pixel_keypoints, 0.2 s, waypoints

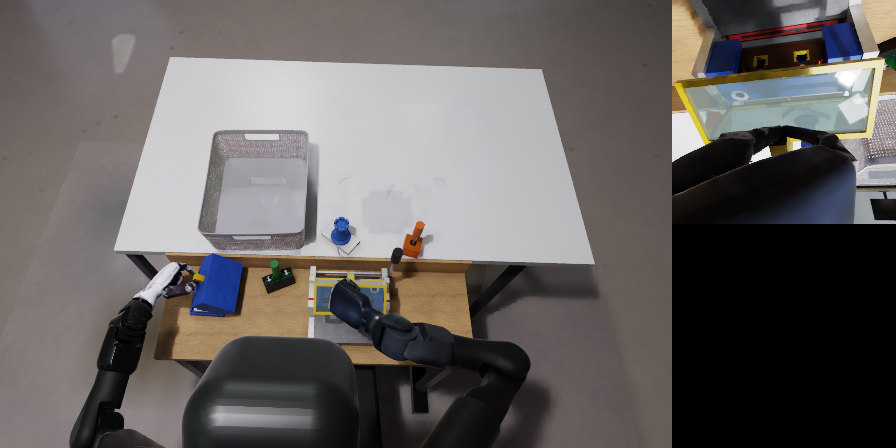R 29 170 1069, 9 -12 99, -98 -17 7, 0, tips -17 104 162, -18 124 174, -22 93 113, -40 97 114, -58 100 109. L -368 147 1184, 71 24 66, -15 -86 48, 0, tips -11 117 153, -11 146 160, 3 107 105, 22 112 108, 41 115 108. Camera 1141, 2 -48 -88

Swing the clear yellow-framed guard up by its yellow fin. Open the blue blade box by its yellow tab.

R510600497517585498509582498t500500500i500500500 L324568493368575492368585492t500500500i500500500
